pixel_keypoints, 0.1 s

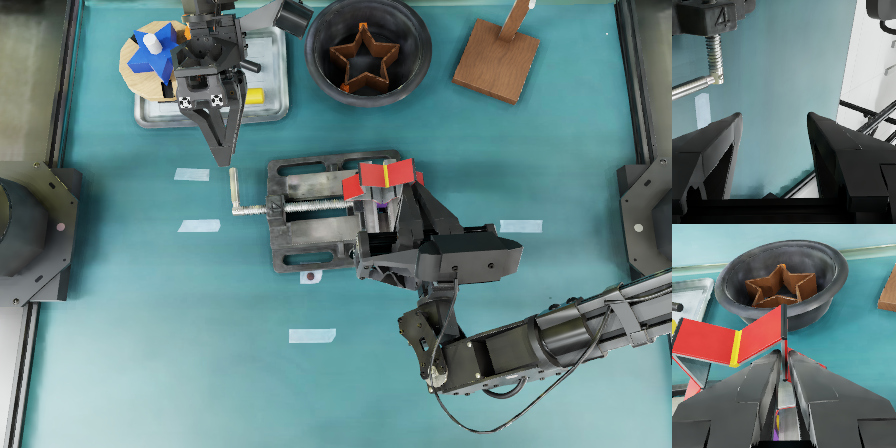R 86 -40 559, -11 -88 46, 99 -5 14, 3. L -126 -85 564, 9 89 45, 6 45 -89, 38. Camera 674, -2 -23 -97

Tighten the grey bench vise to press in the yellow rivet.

R595596506567450505582449504 L370226500388404496395378503
